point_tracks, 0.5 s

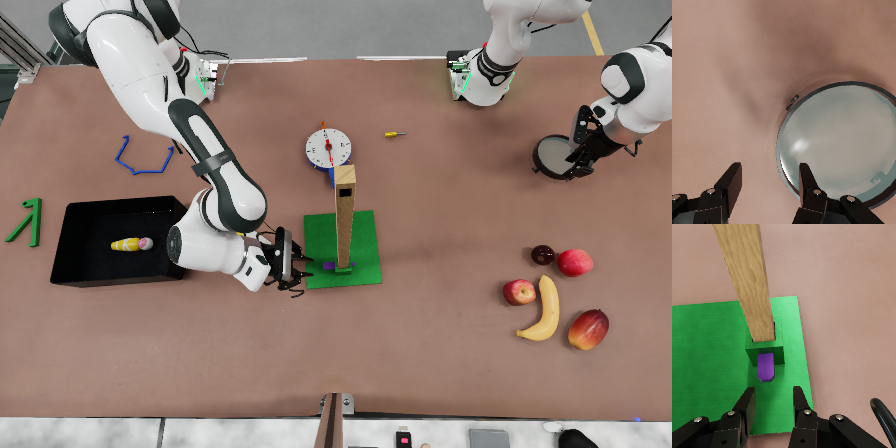R -76 117 854, 66 23 71, 2 95 -32, 35. L 694 -169 944, 2 33 94, 38 -87 30, 51. Camera 939, -2 -33 -94
0: (271.7, 260.9, 0.768)
1: (307.9, 257.5, 0.863)
2: (307.6, 277.8, 0.845)
10: (600.2, 144.2, 0.831)
11: (571.2, 157.4, 0.954)
12: (567.3, 177.0, 0.933)

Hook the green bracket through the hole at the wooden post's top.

0: (197.1, 226.5, 0.737)
1: (242.1, 233.9, 0.831)
2: (234.5, 254.0, 0.816)
10: (600.2, 144.2, 0.830)
11: (571.2, 157.5, 0.954)
12: (567.3, 176.9, 0.933)
